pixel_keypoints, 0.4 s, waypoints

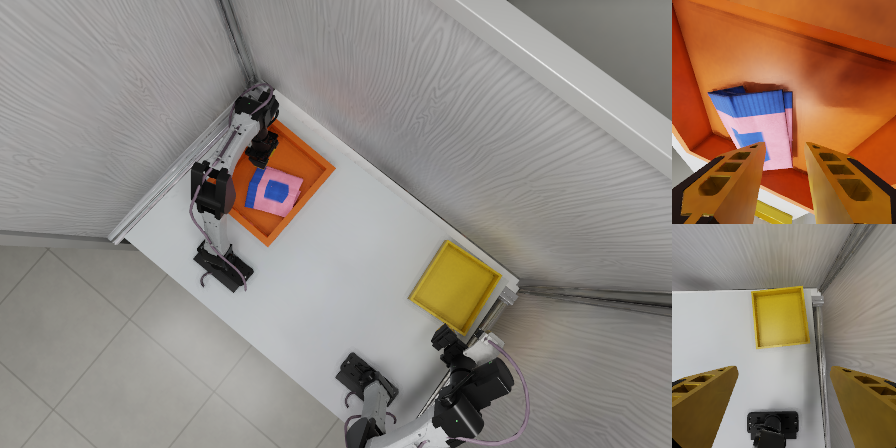R 320 298 911, 33 -29 90, 77 64 -7, 94. L -229 -213 1196, -2 37 93, 40 -85 35, 37. Camera 1254, 0 -10 -100

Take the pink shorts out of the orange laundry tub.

L424367503434391501428407504
